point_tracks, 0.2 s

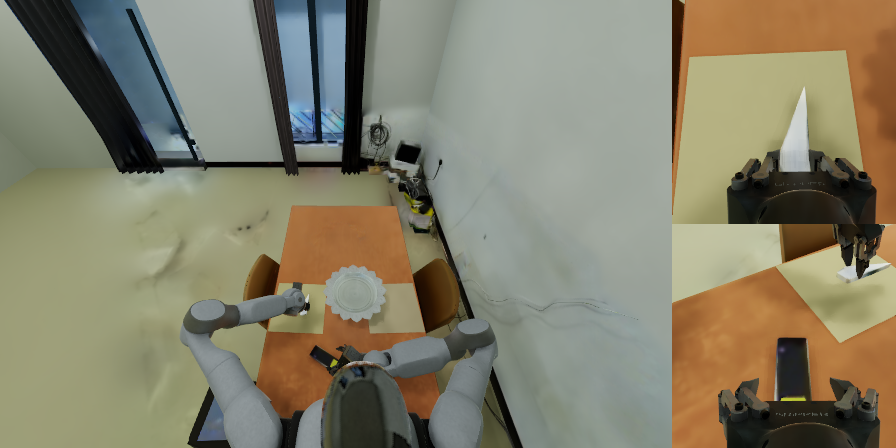R -21 587 1107, -54 30 79, 51 -62 59, 84. L -167 432 1302, 4 40 91, 100 5 -7, 34. Camera 1300, -1 -70 -72
0: (347.0, 361.6, 1.013)
1: (324.9, 369.7, 1.076)
2: (337.3, 347.4, 1.138)
10: (299.5, 305.6, 1.192)
11: (308.8, 308.5, 1.300)
12: (298.4, 307.7, 1.304)

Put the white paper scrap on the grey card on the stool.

0: (347.1, 361.7, 1.013)
1: (325.0, 369.7, 1.076)
2: (337.4, 347.4, 1.138)
10: (294.4, 308.7, 1.164)
11: (301.0, 311.4, 1.272)
12: (297.1, 311.1, 1.274)
